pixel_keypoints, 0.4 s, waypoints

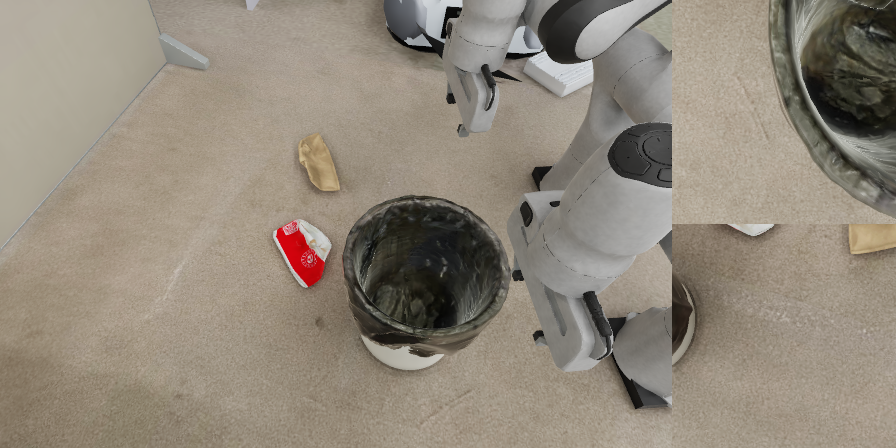R 222 -202 779, -3 59 81, -7 -80 59, 78. L 258 105 566, 1 57 82, -7 -82 57, 78. Camera 867, -1 -58 -82

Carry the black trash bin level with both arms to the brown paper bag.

R600317400594441399583381413 L654567475619574483635681492
